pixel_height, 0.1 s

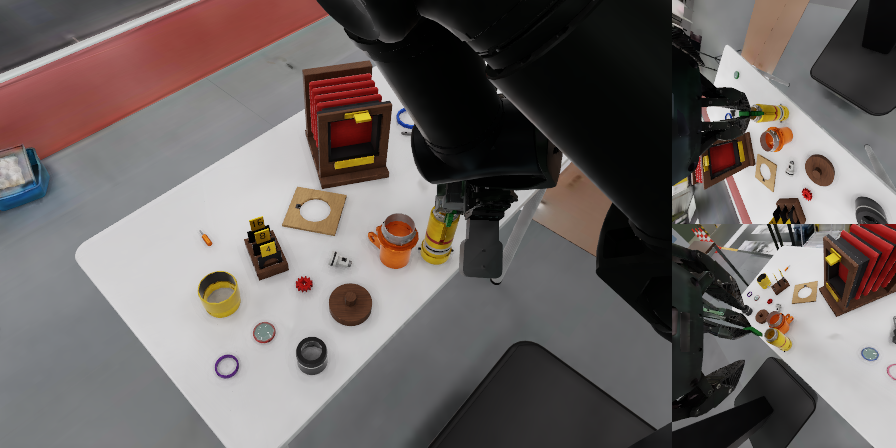R 240 551 574, -36 90 -26, 93 32 -18, 92. L 195 603 528, 5 86 50, -100 1 8, 8. Camera 789, 0 77 63, 100 0 0

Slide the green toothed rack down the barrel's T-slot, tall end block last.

R482166238500500500499 L455206185500500500492
